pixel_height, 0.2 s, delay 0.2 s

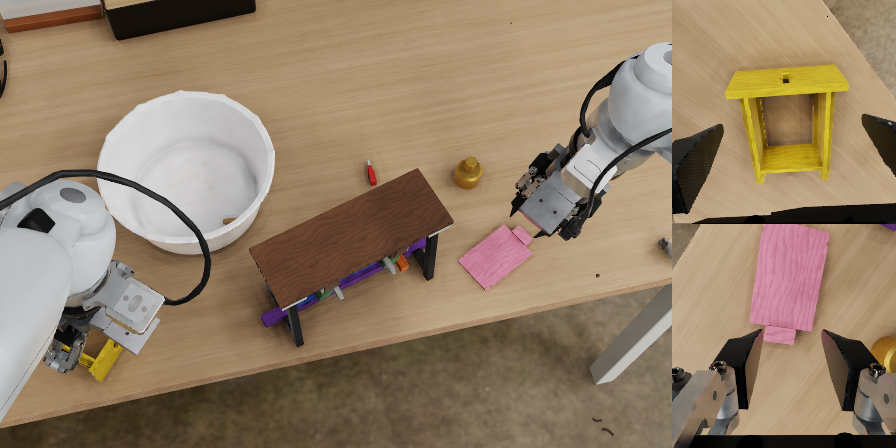R 245 948 480, -23 97 2, -73 -19 65, 40. L -286 942 332, -16 98 8, -45 0 -89, 92. Camera 1010, 0 89 45, 100 0 0

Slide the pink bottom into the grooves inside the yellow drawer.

R536212065485519485499 L097330068500500500501
